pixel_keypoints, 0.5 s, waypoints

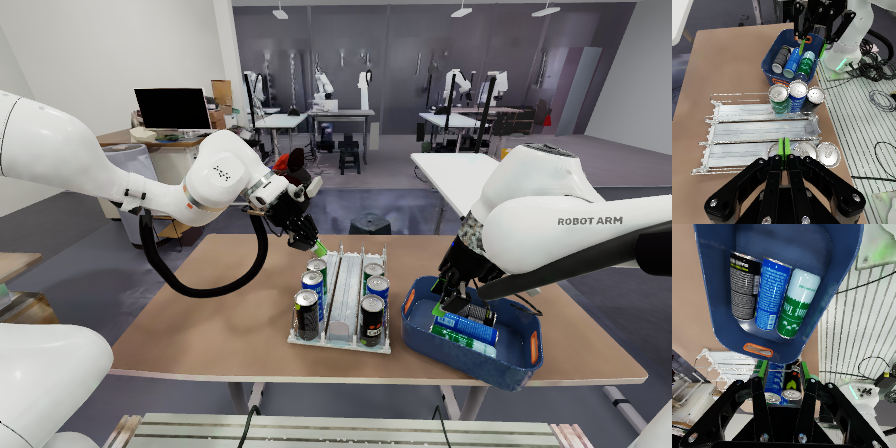R 216 162 585, -22 77 60, -26 54 -80, 56. L -38 66 678, 64 72 27, -15 47 -87, 1. Camera 569, -1 -88 -47

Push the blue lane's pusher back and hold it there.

R701583524658613525655650524 L479522311494597356495590349
